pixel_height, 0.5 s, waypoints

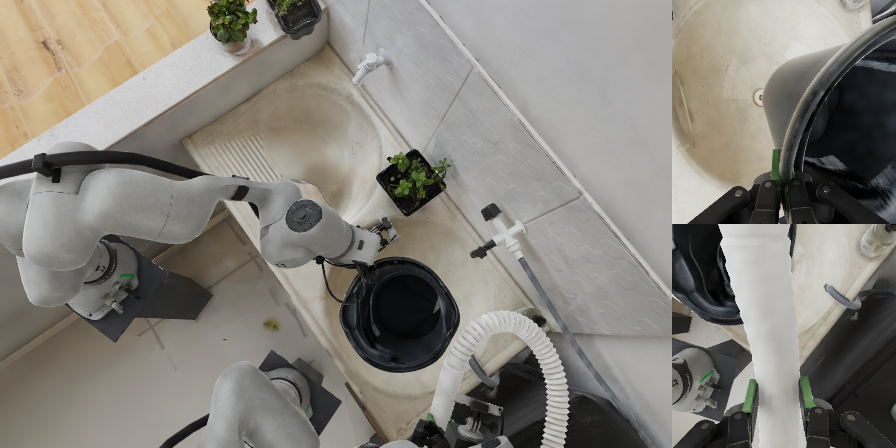R 198 981 -184, 0 97 26, 96 7 -27, 39. L 90 1178 136, 44 88 -18, 41 -38 -83, 6. Camera 1413, 0 98 20, 100 0 0

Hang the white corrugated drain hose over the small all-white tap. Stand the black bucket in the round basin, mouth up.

R440424432500500500461 L368273059501499498494
